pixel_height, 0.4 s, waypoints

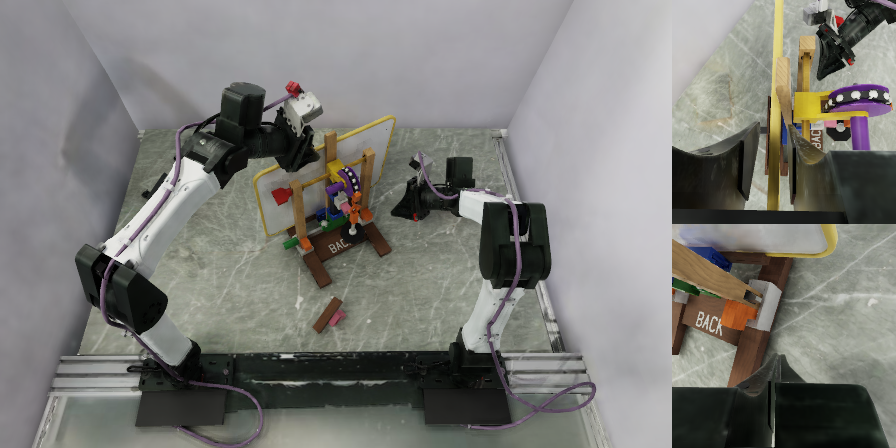R 169 898 581, -78 50 38, 60 42 68, 0. L -40 639 560, 77 42 48, 51 6 -86, 27. Camera 963, 1 86 51, 100 -1 0

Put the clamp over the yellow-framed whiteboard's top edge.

R396210065500500500500 L313148329502500499501
